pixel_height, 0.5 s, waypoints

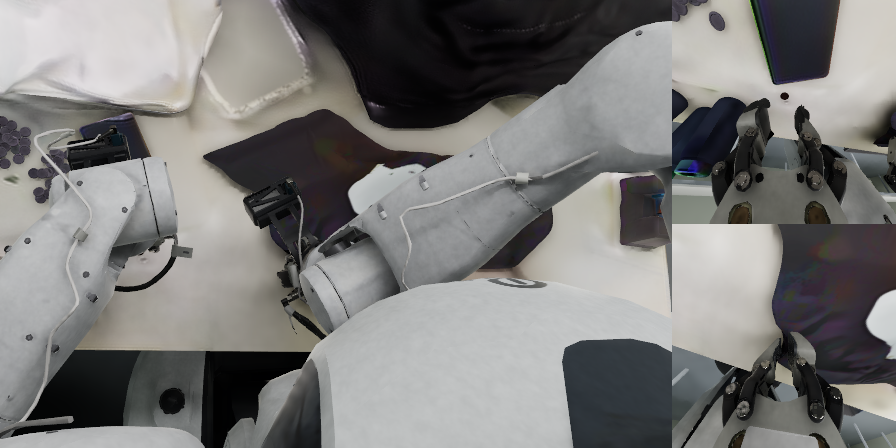R 167 810 96, -6 97 22, 87 -6 50, 9. L -58 807 109, 0 100 0, 96 0 27, 31. Camera 858, 26 95 18, 96 -26 0

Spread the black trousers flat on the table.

R291265022500500500491 L135244052500500500499
